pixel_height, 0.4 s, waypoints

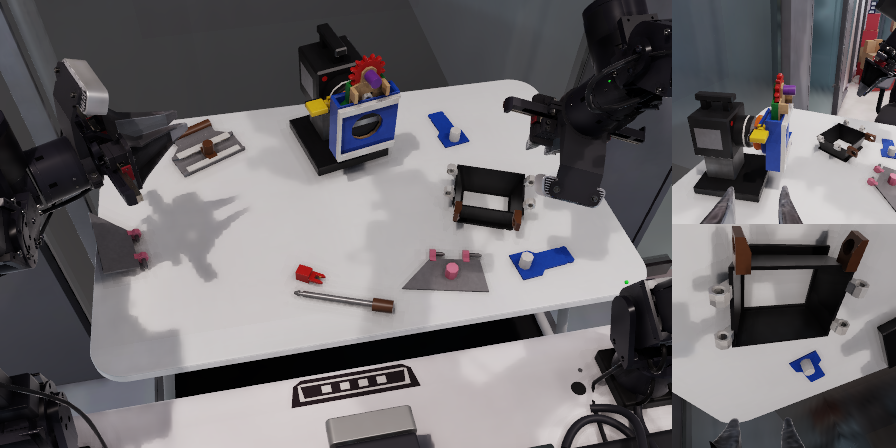R 255 557 612, -22 87 44, -96 -27 6, 17. L -184 477 551, 82 1 58, 58 0 -82, 24. Camera 698, 0 76 65, 100 0 0

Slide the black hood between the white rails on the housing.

R540182071484512515499 L168126222500500500499
